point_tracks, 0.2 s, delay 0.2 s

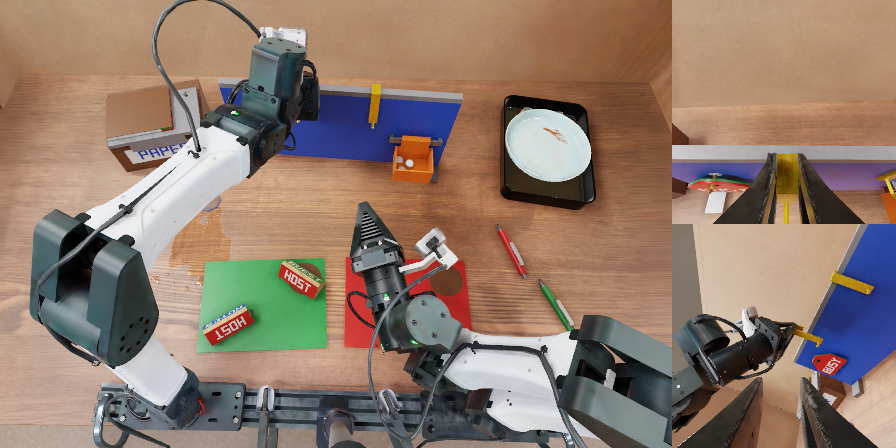R 46 -13 623, -23 -93 27, 26 21 94, 27. L -68 -239 720, 9 -57 82, 100 6 -7, 15. Camera 799, 1 -45 -89
0: (389.5, 296.3, 0.590)
1: (364.4, 211.4, 0.601)
2: (370.4, 218.8, 0.645)
10: (281.3, 106.2, 0.622)
11: (305.9, 81.7, 0.719)
12: (285.0, 80.8, 0.721)

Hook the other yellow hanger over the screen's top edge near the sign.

0: (387.8, 296.4, 0.594)
1: (362.6, 212.3, 0.606)
2: (369.1, 219.7, 0.649)
10: (280.6, 105.1, 0.628)
11: (299.4, 80.4, 0.725)
12: (287.6, 79.6, 0.726)
